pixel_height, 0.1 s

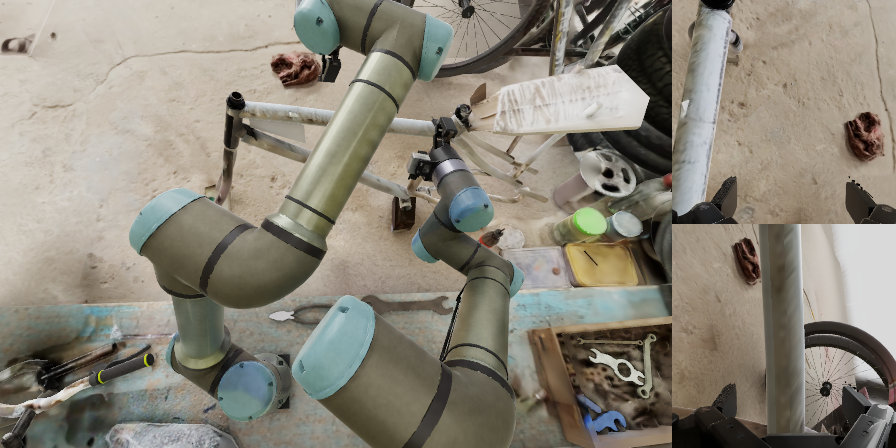R 259 651 514, -3 42 91, 15 -90 42, 87. L -18 539 639, -26 91 31, -6 -34 94, 88. Camera 1123, 3 92 38, 100 -3 0

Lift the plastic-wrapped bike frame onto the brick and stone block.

R433140495500500500501 L322062584500500500499
